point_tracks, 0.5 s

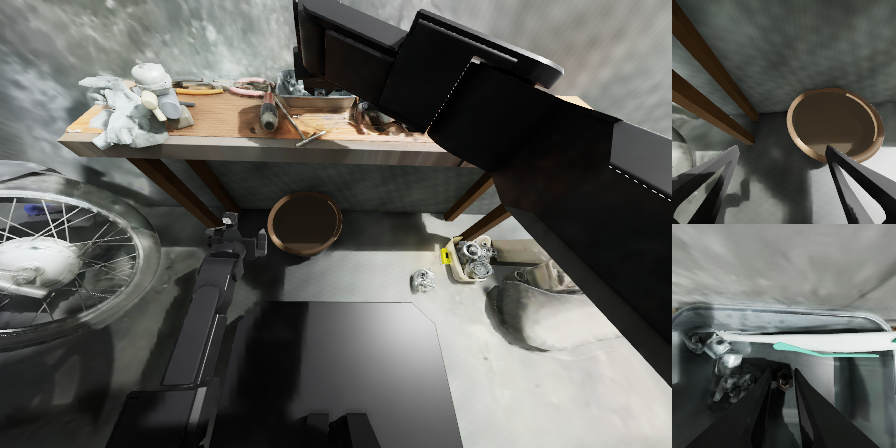R -41 -331 474, -7 1 100, 100 -6 7, 25. L -271 21 558, -11 -49 86, 98 9 18, 99. Base. Camera 267, 3 -50 -87
0: (318.5, 47.7, 0.355)
1: (310.7, 93.0, 0.473)
2: (328.8, 92.6, 0.476)
10: (229.7, 256.9, 0.454)
11: (265.8, 232.5, 0.568)
12: (223.0, 229.3, 0.547)
base: (0.000, 0.000, 0.000)

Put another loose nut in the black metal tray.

0: (317.9, 26.9, 0.330)
1: (309.6, 81.4, 0.448)
2: (329.3, 81.3, 0.451)
10: (229.8, 257.0, 0.454)
11: (265.9, 232.6, 0.569)
12: (223.1, 229.3, 0.547)
